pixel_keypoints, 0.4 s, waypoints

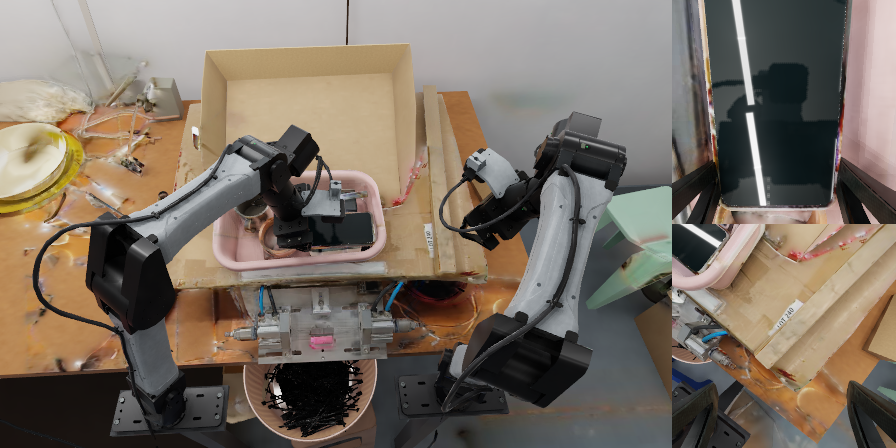R 251 -13 714, -28 20 94, 73 -59 35, 89. L -62 12 839, 27 47 84, 6 87 -50, 77. Camera 910, 0 -57 -82

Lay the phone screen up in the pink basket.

R694461501625517500663462501 L446467503469549497468477507
